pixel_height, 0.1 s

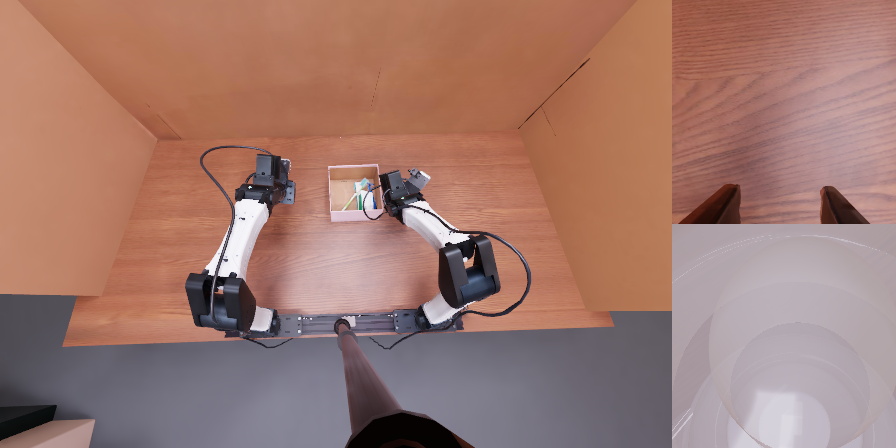R 264 784 399, 50 65 57, 76 -2 -65, 42. L -167 726 376, 5 86 52, 99 0 -10, 30. Camera 894, 0 94 33, 100 0 0

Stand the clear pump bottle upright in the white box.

R413177204510486501489 L284190168500500500501
